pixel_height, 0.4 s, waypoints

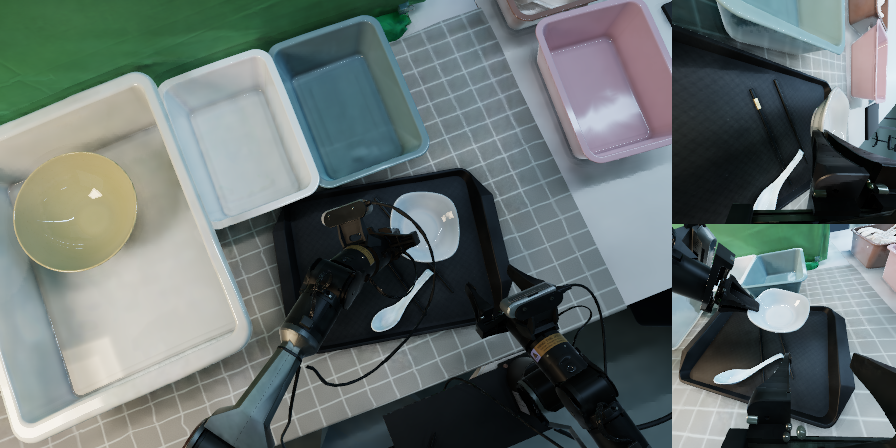R 266 860 62, -38 57 73, 91 11 39, 78. L 101 869 145, 47 77 44, 80 -58 16, 3. Camera 982, 0 98 19, 100 0 0

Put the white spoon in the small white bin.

R470284114463519502481 L356242155500494497497
